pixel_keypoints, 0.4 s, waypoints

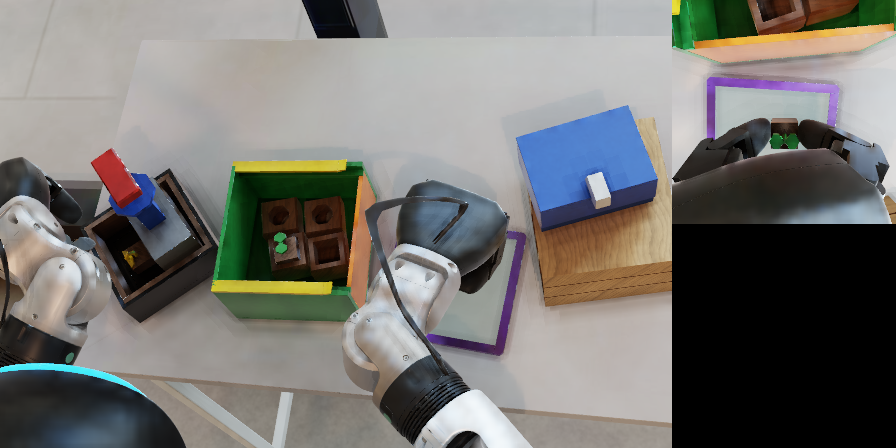R 87 31 901, -4 38 92, 19 -91 38, 21, tips -20 74 128, -21 101 123, -51 43 53. L -239 6 906, 45 27 85, -50 -71 49, 26, tips 20 64 126, 15 91 124, 47 33 51. Camera 854, -23 -41 -88

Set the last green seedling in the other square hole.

R600441459579556464585499463i500501500 L148453500233481502253541499t500500500i500500500
